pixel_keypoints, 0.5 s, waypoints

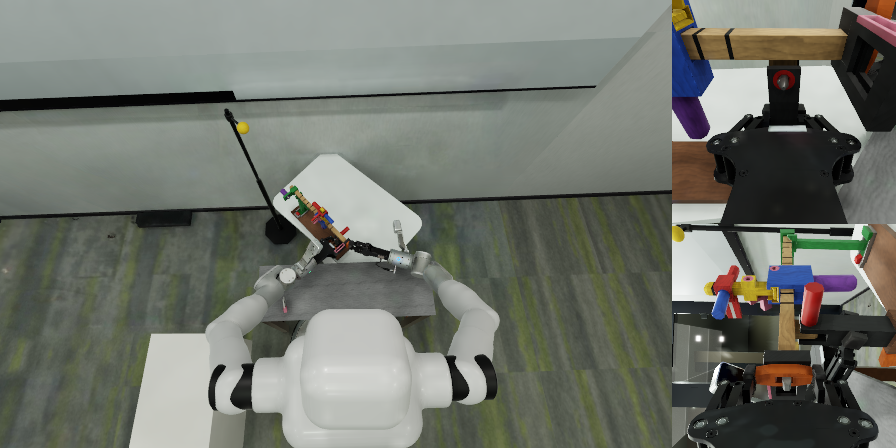R 64 81 1257, -95 -27 13, 2 35 93, 47. L 8 68 1338, 71 -51 47, 68 67 -29, 24. Camera 1368, -2 -38 -93

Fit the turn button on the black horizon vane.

R547546500516527495516537506 L480551500504528503500523497
